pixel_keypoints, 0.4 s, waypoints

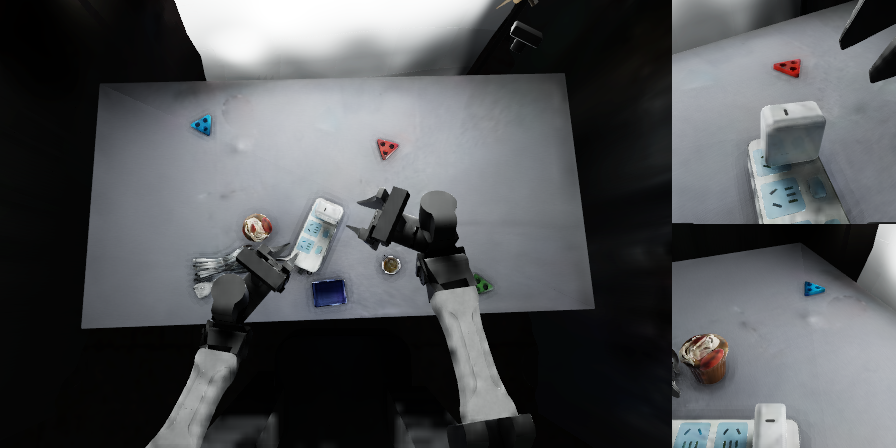R 43 -16 785, -84 -33 42, 41 -91 11, 51. L -98 60 837, 58 -68 45, 79 61 -10, 26. Camera 910, 0 -15 -99

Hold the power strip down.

R572520521512518519526468523 L419603498465551497447529498
